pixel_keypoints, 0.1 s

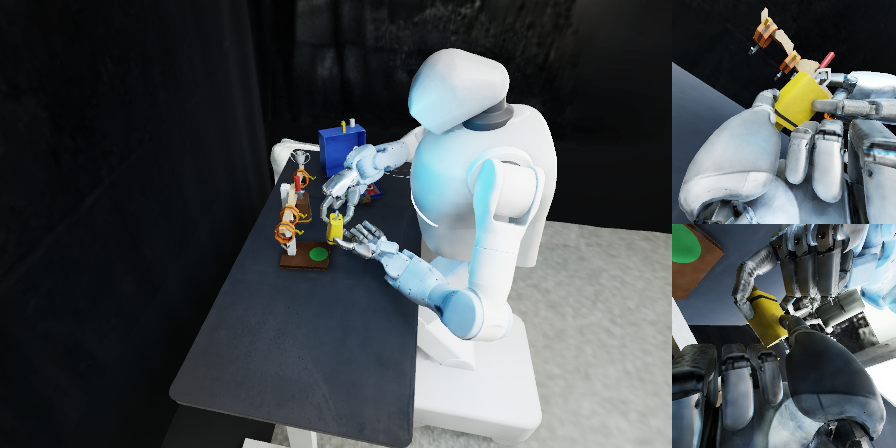R 0 -9 1174, -7 100 1, 99 7 11, 36, tips -55 -71 199, -53 -116 200, -27 -76 98, -7 -80 92, 11 -87 83. L 5 21 1176, -81 -42 -41, -6 -63 77, 59, tips -55 63 200, -55 134 200, -22 76 100, -3 78 94, 16 85 83. Camera 973, 0 -74 -67

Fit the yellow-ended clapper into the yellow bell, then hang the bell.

R503436500488495499513497501t495511502i496492501 L532534500501505486502516515l500500500
